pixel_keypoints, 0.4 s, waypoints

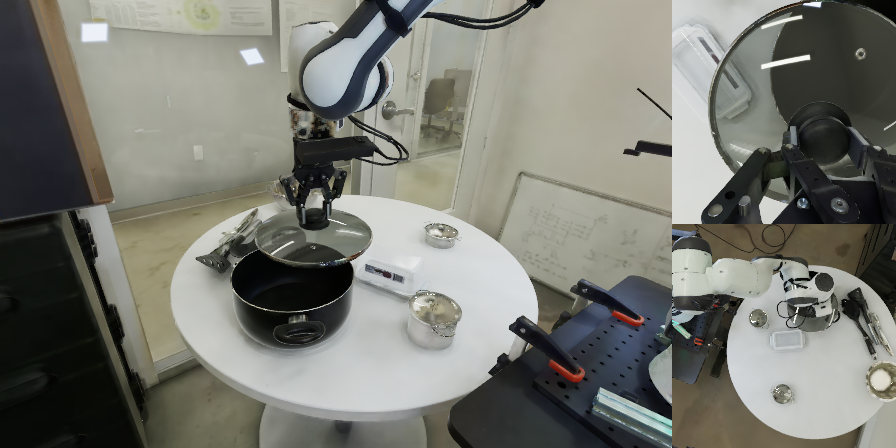R -45 -16 712, -2 89 45, -91 17 -39, 48. Camera 502, 3 -89 -45

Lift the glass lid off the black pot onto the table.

R514380703516451676507453701
